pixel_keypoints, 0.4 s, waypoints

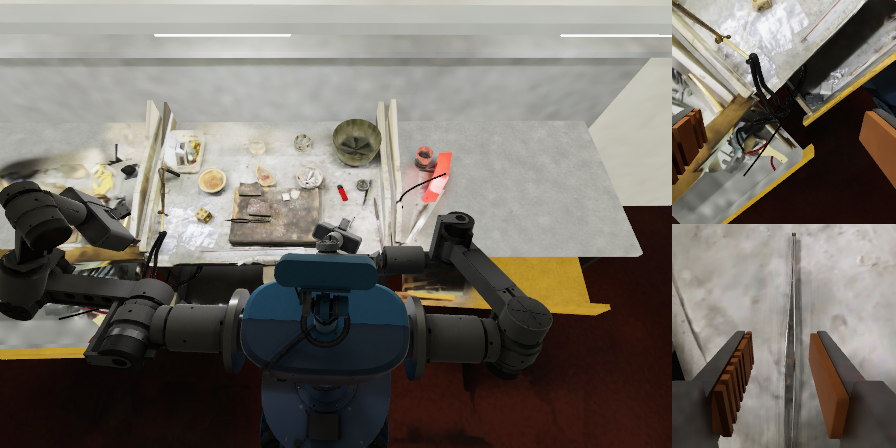R 21 32 1212, 14 -8 99, 91 40 -10, 26. L -499 14 887, 2 20 98, 72 68 -15, 68. Camera 1140, 2 -47 -88

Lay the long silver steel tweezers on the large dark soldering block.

R502527528502517525512524526 L258493500302528500279490500
